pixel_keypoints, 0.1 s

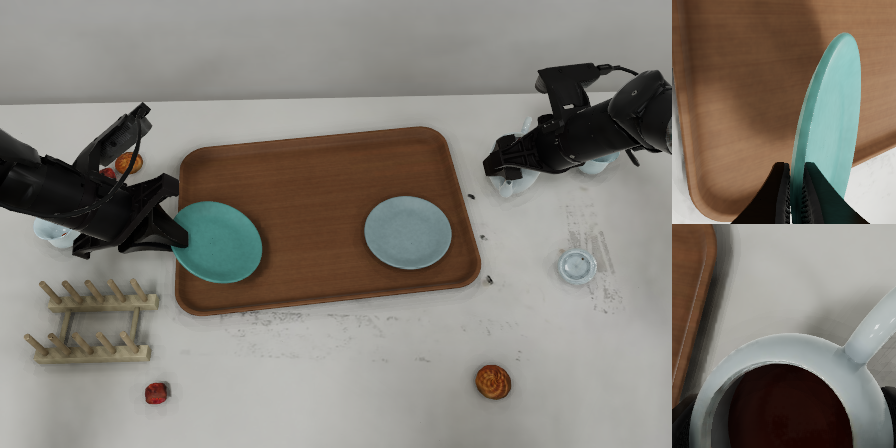R 242 -85 803, -34 14 93, 91 -19 36, 73. L -187 16 694, 62 33 71, 77 -43 -47, 4. Camera 672, -2 -56 -83

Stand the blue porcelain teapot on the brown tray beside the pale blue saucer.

R743366493653411495705397493 L261474543362514530351525528
